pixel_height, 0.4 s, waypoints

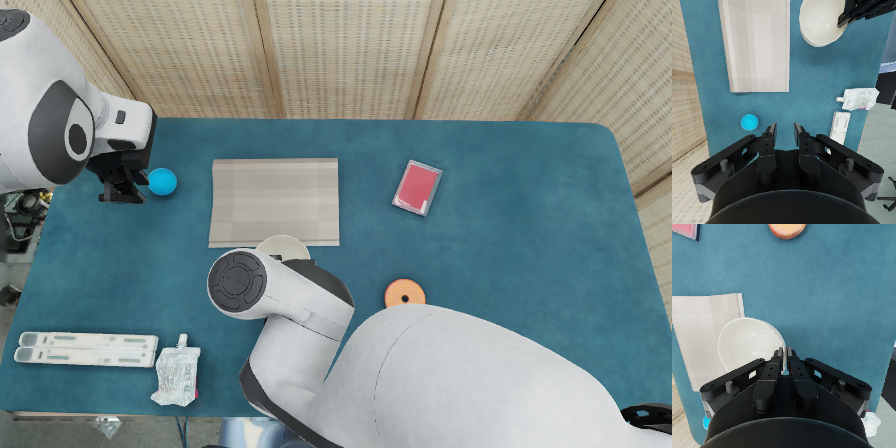R -108 764 179, 1 98 19, -1 19 -98, 6. L -340 619 327, -1 100 -2, 2 -2 -100, 28. Camera 874, 0 92 39, 100 0 0

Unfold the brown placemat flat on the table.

R336292129500500500494 L156192237500500500501
